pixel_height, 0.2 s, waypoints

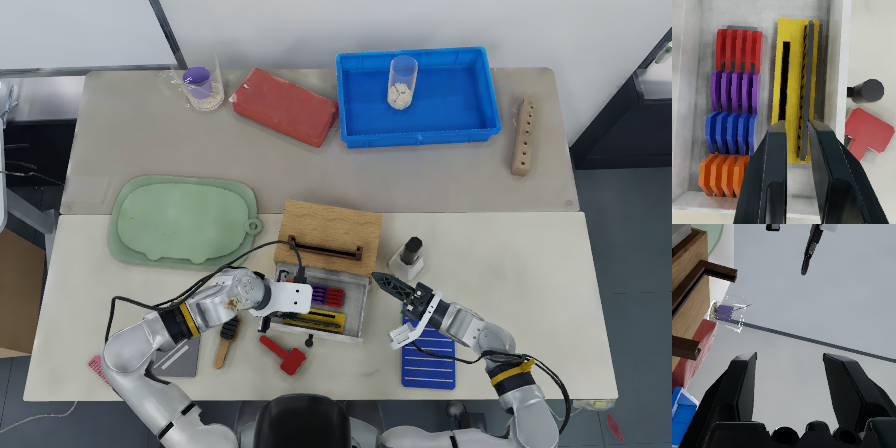R 65 865 231, -85 0 53, -14 -97 -21, 38. L -77 965 192, 53 85 -5, -12 1 -99, 11. Camera 1085, -1 94 35, 100 1 0

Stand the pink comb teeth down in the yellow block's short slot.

R378277220500500500502 L268306135498481484499
